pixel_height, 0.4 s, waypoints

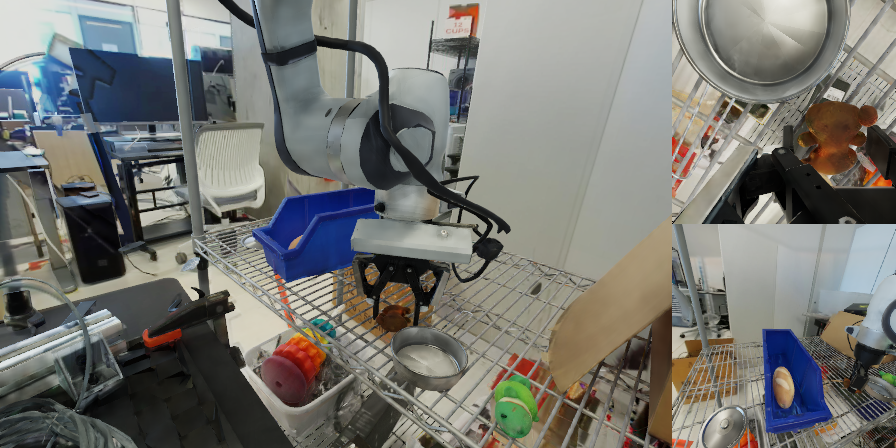R 103 316 450, 0 100 0, -98 1 21, 56. Camera 333, 1 35 94, 100 -3 0

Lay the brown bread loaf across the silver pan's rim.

R397300045500501500507
